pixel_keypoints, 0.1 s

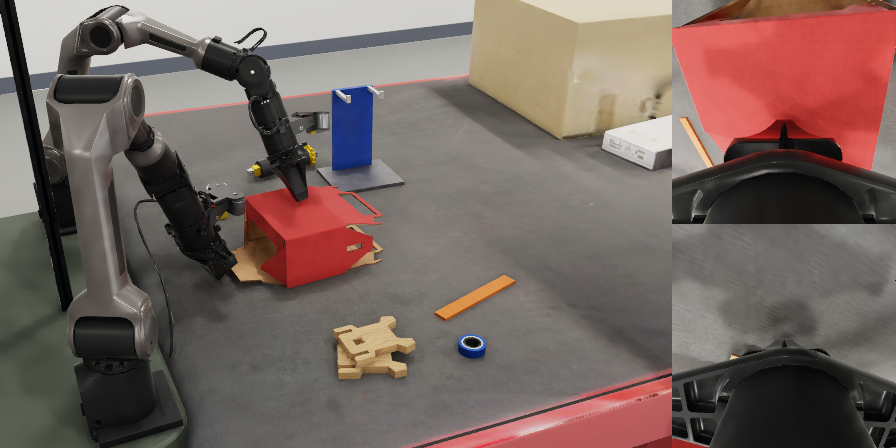R -198 78 1297, 22 73 65, -76 -30 58, 0. L -62 -53 1352, 35 93 14, -33 -2 94, 0. Camera 692, 0 -88 -47

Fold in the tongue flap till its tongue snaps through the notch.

R358492501385573502377567502 L438366504457464505460464505
